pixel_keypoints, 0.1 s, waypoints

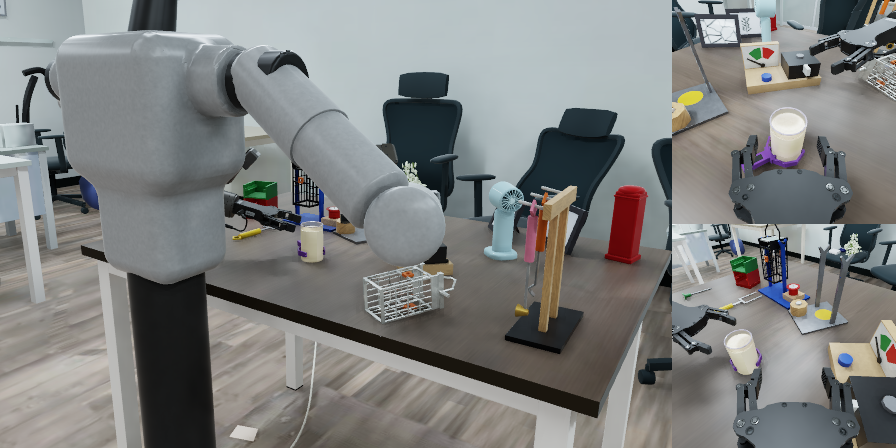R 60 -11 1211, -22 5 97, 98 -3 22, 72. L -95 -3 1302, 96 28 -3, -10 26 -96, 72. Camera 417, 0 -97 -26

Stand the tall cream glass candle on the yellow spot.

R545486500506493499550491501 L408477499455506502462492497
